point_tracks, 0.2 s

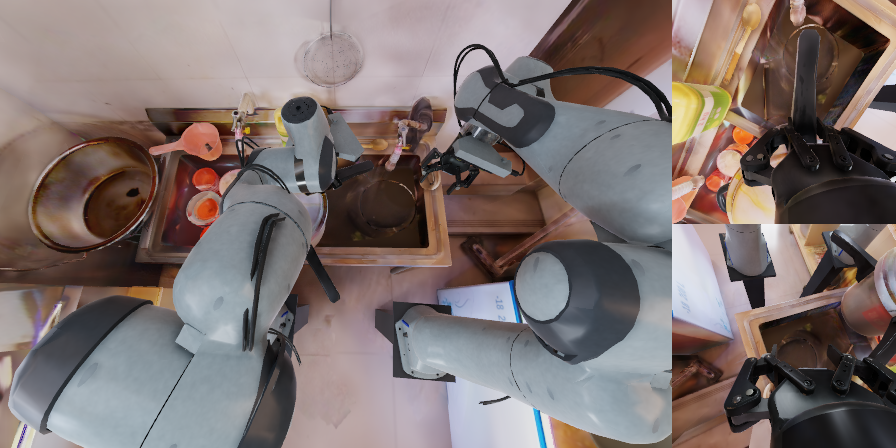R 297 -110 734, -32 63 71, -92 -39 -6, 87. L -12 -144 780, 17 20 96, 47 84 -26, 42. Camera 911, -2 -28 -96
0: (460.9, 154.6, 0.649)
1: (449.6, 194.7, 0.737)
2: (418.1, 180.6, 0.731)
10: (324.3, 162.6, 0.665)
11: (336.8, 187.0, 0.772)
12: (327.8, 171.7, 0.788)

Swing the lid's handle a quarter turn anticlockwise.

0: (461.2, 155.3, 0.648)
1: (449.9, 195.3, 0.736)
2: (418.3, 181.1, 0.730)
10: (323.1, 159.5, 0.667)
11: (332.5, 178.9, 0.781)
12: (328.8, 173.7, 0.786)
